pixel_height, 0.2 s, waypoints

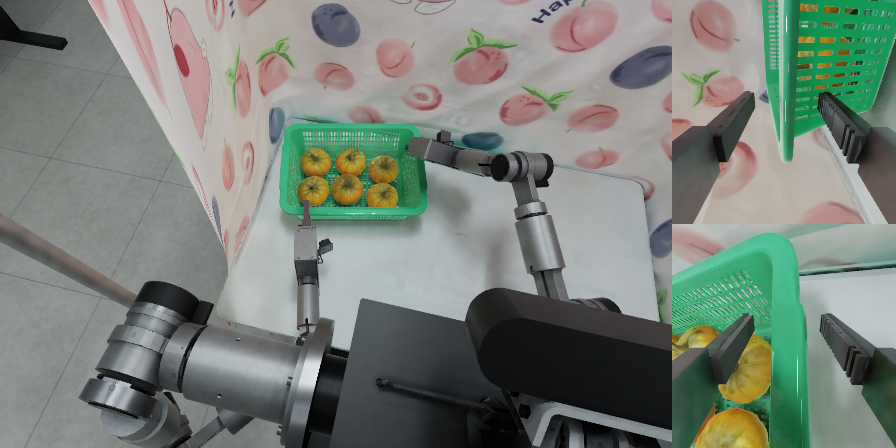R 205 796 595, -31 70 64, 91 41 -1, 47. L -66 790 417, -5 17 98, 0 99 -17, 45. Camera 890, 0 90 44, 100 0 0

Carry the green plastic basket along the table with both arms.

R418151094500500500499 L307213099500500499501
